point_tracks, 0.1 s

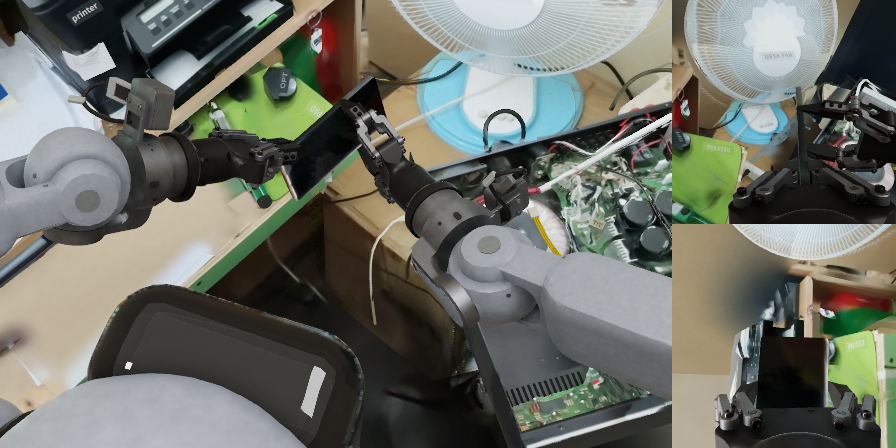R 20 -121 1025, -47 -58 66, 28 61 74, 77. L -38 -89 988, 70 -16 69, 69 41 -60, 9. Camera 1042, 0 -46 -89
0: (403.6, 179.0, 0.946)
1: (341.2, 97.0, 0.990)
2: (362.0, 152.2, 1.061)
10: (223.0, 159.2, 0.905)
11: (312.0, 152.9, 0.979)
12: (295.9, 144.2, 0.996)

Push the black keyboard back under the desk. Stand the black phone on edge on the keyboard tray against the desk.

0: (403.6, 178.8, 0.946)
1: (339.7, 92.7, 0.985)
2: (363.3, 155.6, 1.066)
10: (223.8, 159.3, 0.903)
11: (310.7, 151.8, 0.980)
12: (299.5, 145.8, 0.992)
